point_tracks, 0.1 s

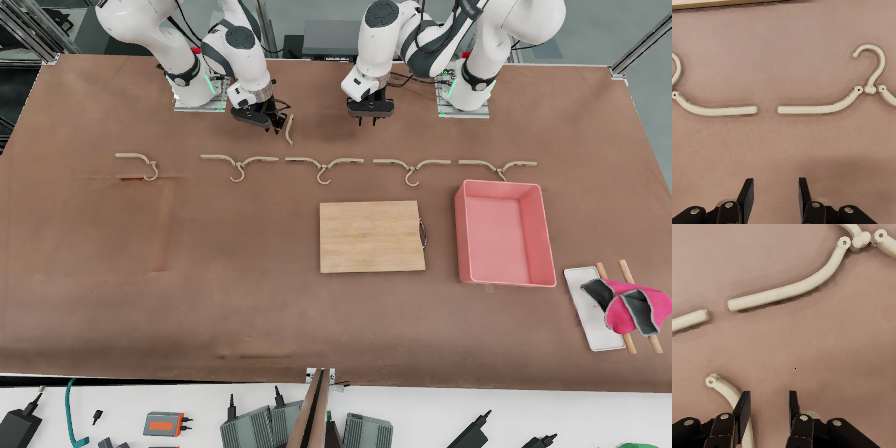R -227 -337 1033, 2 33 94, -95 -29 12, 35. L 100 -330 935, 0 32 95, -100 -4 1, 41. Camera 932, 0 -32 -95
0: (263.9, 105.0, 0.920)
1: (279.5, 131.2, 1.030)
2: (265.1, 127.3, 1.036)
10: (371.5, 93.8, 0.821)
11: (357.6, 121.2, 0.935)
12: (376.6, 121.9, 0.934)

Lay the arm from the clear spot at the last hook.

0: (273.5, 99.6, 0.932)
1: (287.3, 125.5, 1.044)
2: (272.7, 122.1, 1.048)
10: (371.5, 93.8, 0.821)
11: (357.5, 121.2, 0.935)
12: (376.6, 122.0, 0.934)
